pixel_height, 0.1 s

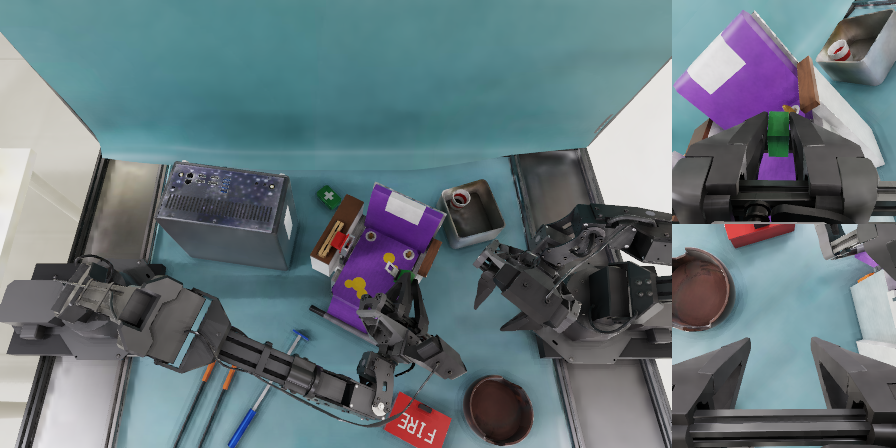R 252 659 144, -35 87 -36, -73 -1 68, 45. L 125 682 203, 35 14 93, 65 67 -35, 16. Camera 860, 0 91 42, 100 0 0

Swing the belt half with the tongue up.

R494313201500500500499 L414286166521501536485
